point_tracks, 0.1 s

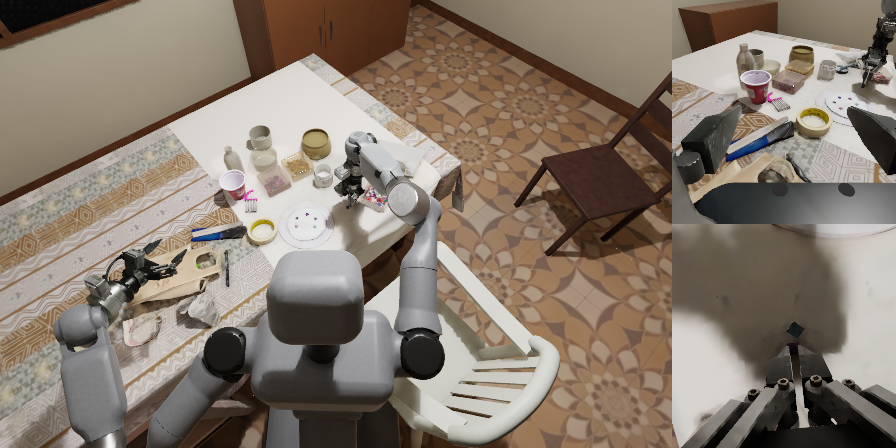R 62 -79 1416, -4 58 81, -67 -62 41, 9. L -471 61 1036, 40 -60 69, 91 32 -26, 88. Camera 1168, -1 -53 -85
0: (354.2, 183.6, 1.319)
1: (354.2, 206.3, 1.410)
2: (349.1, 201.9, 1.422)
10: (141.1, 273.9, 0.952)
11: (188.5, 251.4, 1.022)
12: (158.8, 239.0, 1.049)

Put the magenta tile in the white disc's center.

0: (354.6, 178.9, 1.298)
1: (353.8, 201.6, 1.391)
2: (349.6, 197.9, 1.401)
